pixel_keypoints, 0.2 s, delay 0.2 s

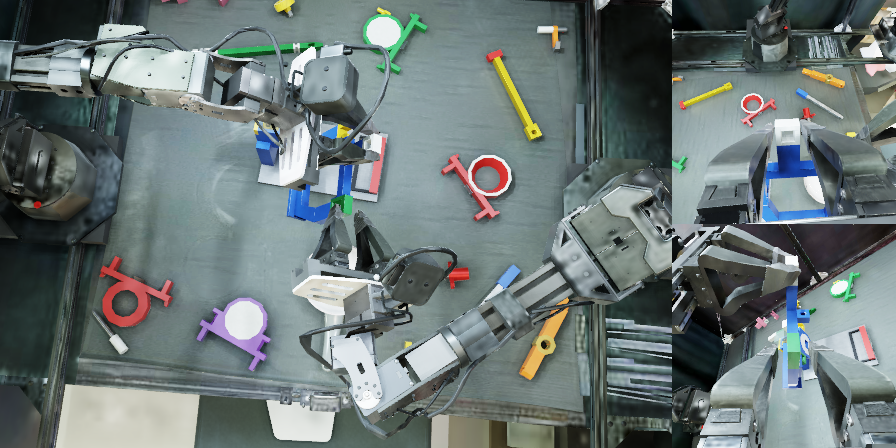R 14 -9 740, -8 -88 48, 82 22 53, 27. L 41 -93 730, 82 22 52, -8 96 -28, 22. Camera 1031, 0 -23 -97

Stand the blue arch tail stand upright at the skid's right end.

R519598518493453516527469519 L446333500534393505535370496
